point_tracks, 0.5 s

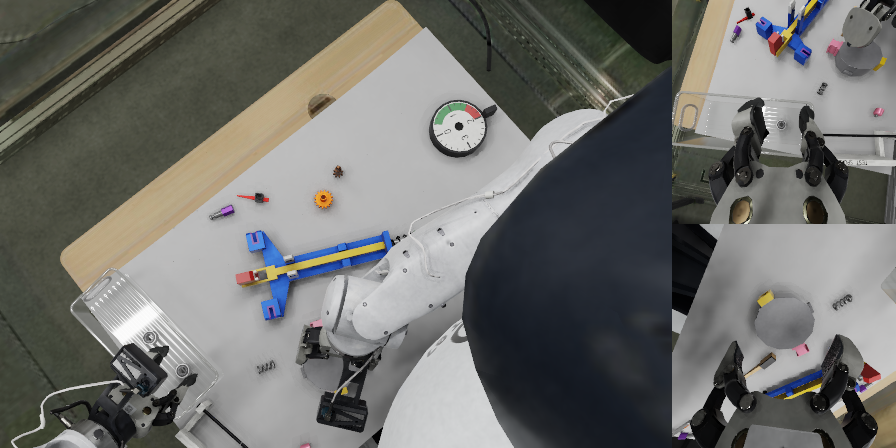R -2 214 992, -16 45 88, -97 -23 -6, 112. L -243 219 939, 48 -47 74, 78 62 -11, 45. Camera 1082, 0 -18 -98
0: (348.4, 336.1, 0.886)
1: (374.8, 366.3, 0.996)
2: (294.7, 348.7, 0.988)
10: (117.3, 424.0, 0.850)
11: (192.0, 381.9, 0.935)
12: (159.9, 354.3, 0.943)

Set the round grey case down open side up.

0: (341.1, 336.9, 0.898)
1: (373.0, 366.6, 1.005)
2: (293.1, 350.1, 1.004)
10: (117.3, 424.0, 0.850)
11: (192.1, 381.8, 0.935)
12: (159.7, 354.0, 0.943)
